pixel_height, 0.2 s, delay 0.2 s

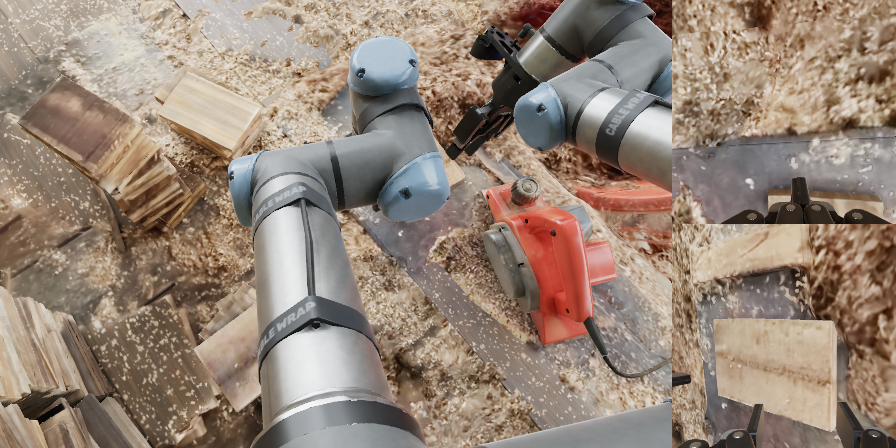R 206 752 428, -48 82 -31, 69 57 44, 53. L 67 759 334, 6 99 -9, -54 10 84, 0. Camera 811, 0 93 37, 100 0 0

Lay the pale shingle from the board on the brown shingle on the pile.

R450151039500500500499 L372200032500500500500
